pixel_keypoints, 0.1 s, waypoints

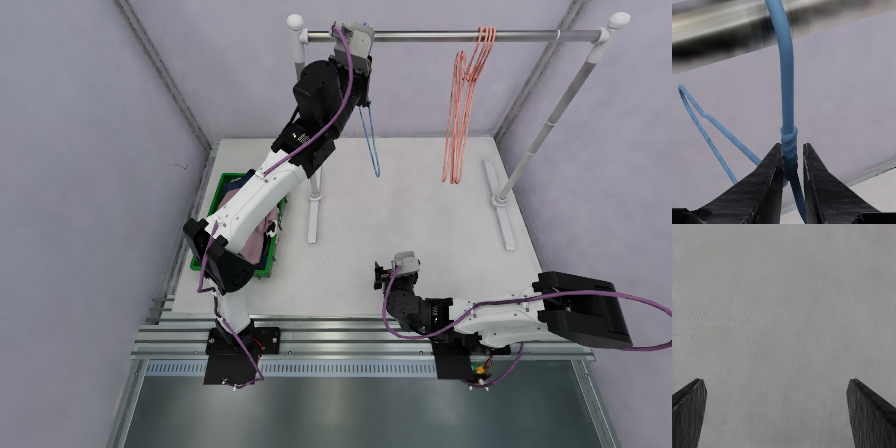R 142 106 795, -18 -76 63, 98 -19 5, 59. L 62 -327 606, 42 -87 27, 91 39 -15, 8. Camera 847, -4 -50 -87

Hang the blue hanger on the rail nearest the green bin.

R565617500535561501566553501 L503337506532274503522269502
